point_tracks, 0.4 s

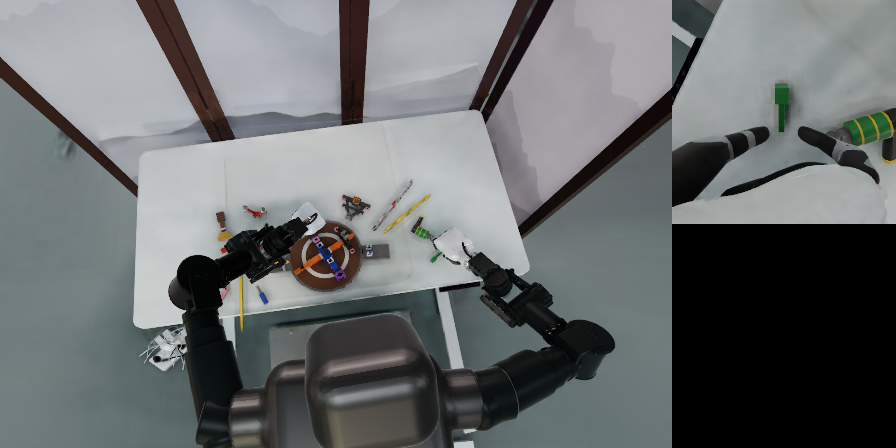R 311 82 1246, -3 34 94, -68 -70 23, 22, tips -30 131 183, -35 170 191, -34 130 137, -57 133 135, -75 133 133. L -82 26 1241, -14 48 87, 79 -47 39, 41, tips 49 123 183, 55 179 191, 48 129 136, 70 130 131, 89 132 128. Camera 1244, -2 -36 -93
0: (452.4, 239.4, 1.133)
1: (445.7, 256.7, 1.241)
2: (435.4, 246.7, 1.251)
3: (-0.030, 0.131, 0.183)
4: (-0.035, 0.170, 0.191)
5: (-0.034, 0.130, 0.137)
6: (-0.057, 0.133, 0.135)
7: (-0.075, 0.133, 0.133)
10: (311.9, 212.3, 1.136)
11: (316.7, 227.7, 1.252)
12: (299.8, 237.7, 1.229)
13: (0.049, 0.123, 0.183)
14: (0.055, 0.179, 0.191)
15: (0.048, 0.129, 0.136)
16: (0.070, 0.130, 0.131)
17: (0.089, 0.132, 0.128)

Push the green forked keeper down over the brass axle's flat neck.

0: (450.6, 240.0, 1.142)
1: (445.0, 257.4, 1.249)
2: (435.2, 247.9, 1.260)
10: (311.9, 212.4, 1.137)
11: (317.4, 227.4, 1.254)
12: (299.1, 238.2, 1.228)
13: (0.049, 0.124, 0.183)
16: (0.069, 0.130, 0.131)
